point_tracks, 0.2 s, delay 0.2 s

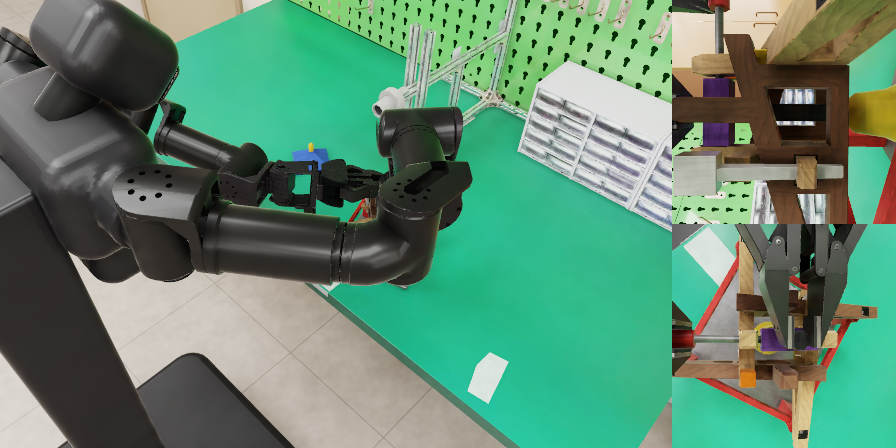R 118 -6 1214, -2 45 89, 100 -3 3, 14. L 106 -84 1263, 99 2 12, -7 -72 69, 13. Camera 1057, 1 -69 -72
0: (400.6, 191.9, 1.107)
1: (385.7, 221.5, 1.213)
2: (402.1, 221.1, 1.215)
10: (329.8, 182.6, 1.249)
11: (384.9, 179.2, 1.274)
12: (386.8, 189.6, 1.251)

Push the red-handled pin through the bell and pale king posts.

0: (400.4, 190.3, 1.110)
1: (388.8, 220.1, 1.217)
2: (398.5, 219.8, 1.218)
10: (329.7, 182.8, 1.248)
11: (385.3, 181.6, 1.269)
12: (386.4, 188.0, 1.255)
